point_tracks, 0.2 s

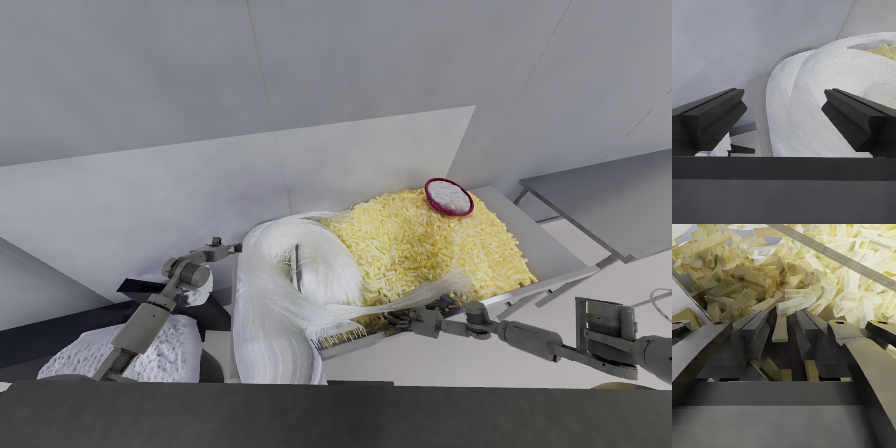R 252 408 1006, -64 16 75, 52 -64 57, 27. L -453 93 986, 2 -9 100, 100 0 -2, 74. Base. Camera 1048, 0 -67 -74
0: (418.1, 321.1, 0.916)
1: (391.2, 321.4, 0.993)
2: (395.3, 312.0, 1.020)
10: (215.9, 251.3, 0.866)
11: (241.8, 245.5, 0.985)
12: (220.1, 245.5, 0.987)
base: (0.000, 0.000, 0.000)

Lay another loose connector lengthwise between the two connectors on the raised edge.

0: (417.8, 321.2, 0.917)
1: (390.9, 321.8, 0.993)
2: (395.1, 311.9, 1.022)
10: (216.0, 251.3, 0.867)
11: (241.8, 245.5, 0.985)
12: (220.1, 245.5, 0.987)
